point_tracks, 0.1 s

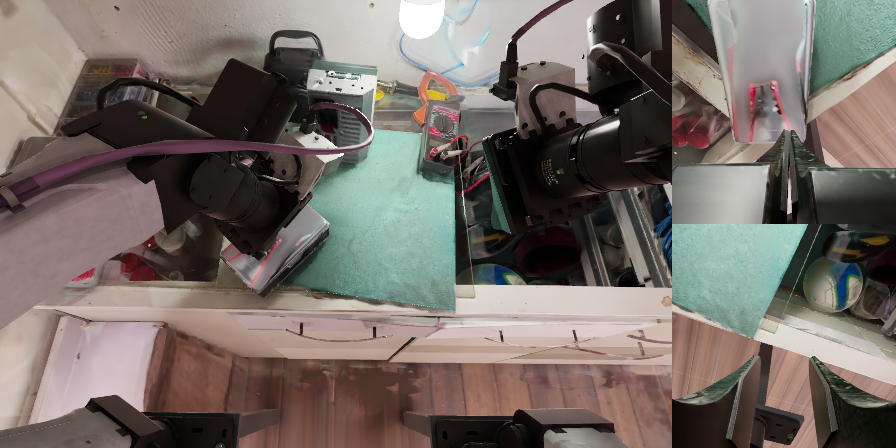R 208 -14 434, -11 4 99, 95 -30 12, 40. L -90 22 492, 23 18 96, 72 63 -29, 0. Camera 567, -2 -43 -90
0: (597.4, 201.5, 0.315)
1: (491.1, 219.4, 0.430)
2: (536.4, 204.1, 0.437)
10: (220.2, 224.4, 0.378)
11: (273.0, 245.4, 0.489)
12: (263.0, 235.7, 0.495)

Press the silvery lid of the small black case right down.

0: (597.2, 201.3, 0.315)
1: (491.0, 219.2, 0.430)
2: (536.3, 203.9, 0.437)
10: (181.6, 238.3, 0.329)
11: (261.0, 271.7, 0.434)
12: (228.7, 239.1, 0.452)
